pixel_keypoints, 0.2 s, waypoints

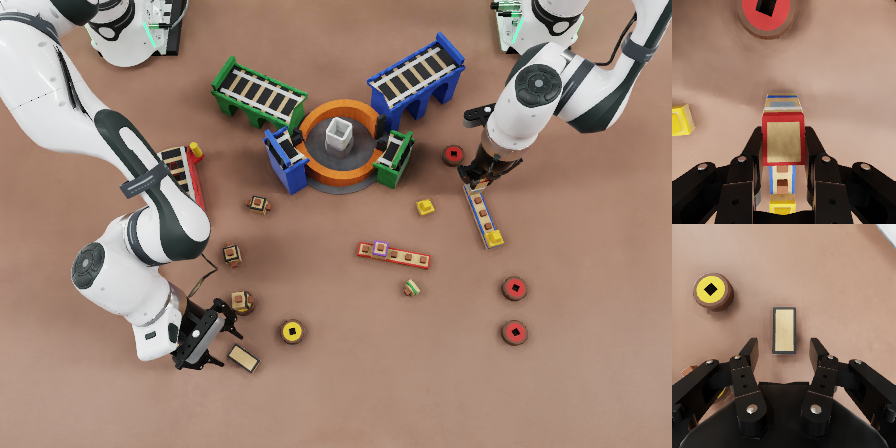R -216 248 979, 43 54 72, -55 79 -27, 58. L 316 -94 1075, 3 34 94, 97 -25 6, 32. Camera 1059, -1 -33 -94

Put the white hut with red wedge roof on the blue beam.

R354650500403662500382708501 L657399504646435503638438505
